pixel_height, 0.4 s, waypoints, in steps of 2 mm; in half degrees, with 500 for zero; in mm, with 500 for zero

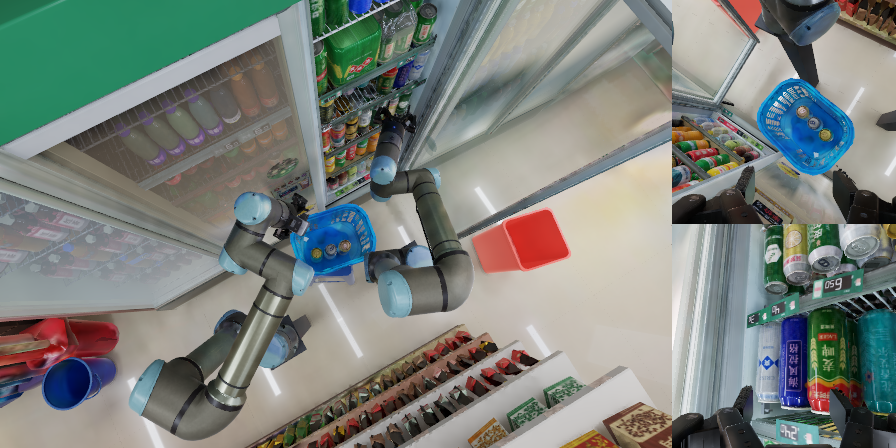R 214 1046 630, 24 34 91, -97 0 26, 65. L -115 1030 233, 25 96 13, -46 24 -85, 65. Camera 2397, 0 98 21, 100 0 0

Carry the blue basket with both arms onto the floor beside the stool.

R399107676500500500501 L308209612492519507499
